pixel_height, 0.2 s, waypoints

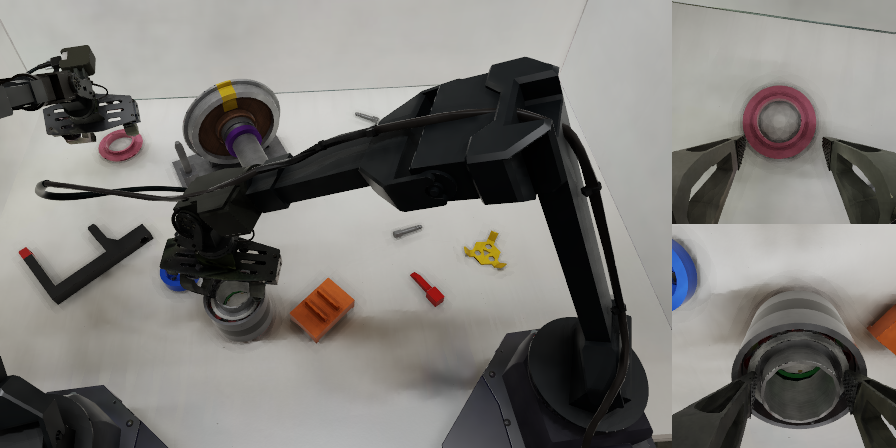R -152 627 307, 0 100 -1, 99 0 -12, 57. L -430 653 653, -10 89 44, 98 1 21, 67. Camera 715, -1 83 56, 100 1 0

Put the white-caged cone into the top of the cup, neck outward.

R227279132500500501499 L113134062499501500501
